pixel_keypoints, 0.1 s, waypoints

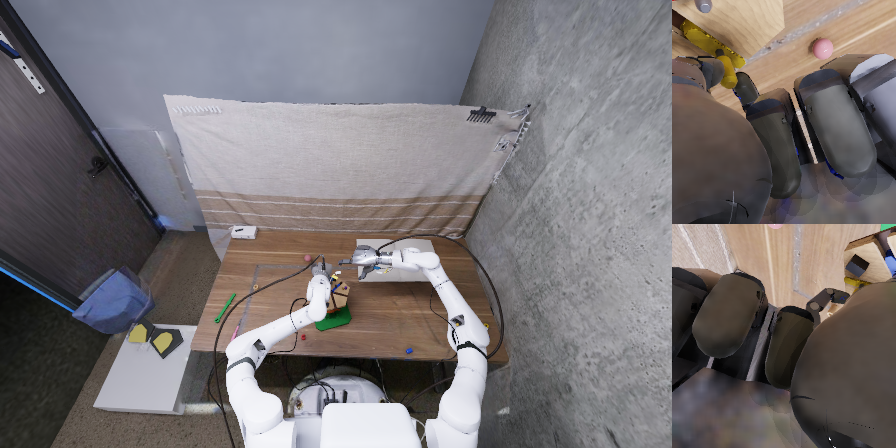R 73 205 1216, -34 57 75, 77 63 -13, 92, tips -25 -114 238, -28 -220 238, 4 -138 136, 28 -137 128, 36 -151 114. L -34 258 1265, -1 65 76, -31 -73 61, 8, tips -49 159 216, -48 174 218, -24 140 124, -1 144 121, 16 150 113. Camera 1317, 1 -67 -74

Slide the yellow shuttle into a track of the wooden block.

R527549500505554501527581499t500499500i501501500m500500500r500500500l500500500 L493562500491575505495589495t495491504i497509504
